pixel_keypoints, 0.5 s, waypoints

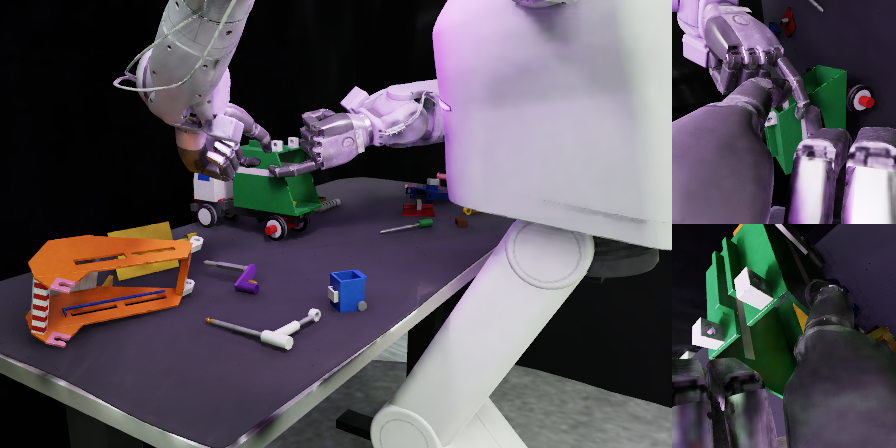R -89 -128 1173, -85 7 53, 51 -22 83, 82, tips -50 -49 203, -52 -147 200, -18 -75 99, 1 -78 91, 19 -87 80. L -121 -111 1008, 78 31 55, -62 54 57, 21, tips -42 81 195, -40 109 195, -17 75 101, 3 76 93, 21 82 84. Camera 338, 0 -97 -26

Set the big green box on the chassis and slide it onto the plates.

R505386502442401518460395487t500500500i500500500 L360355500418410501434385499t500501500i500499499
